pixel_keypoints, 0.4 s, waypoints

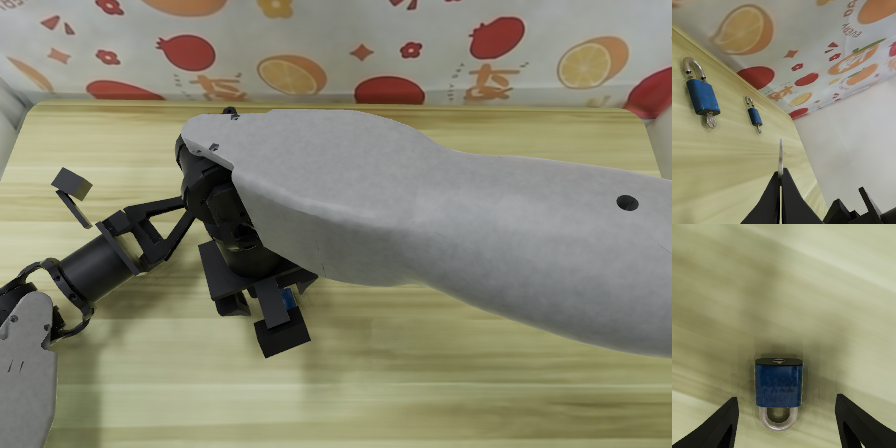R -72 81 539, 9 59 80, -93 34 -15, 59. L -167 -22 550, 76 -59 27, 28 -8 -96, 1. Camera 561, -1 -44 -90

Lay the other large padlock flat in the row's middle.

R413513500474583500404622501 L264567500356470504356473496
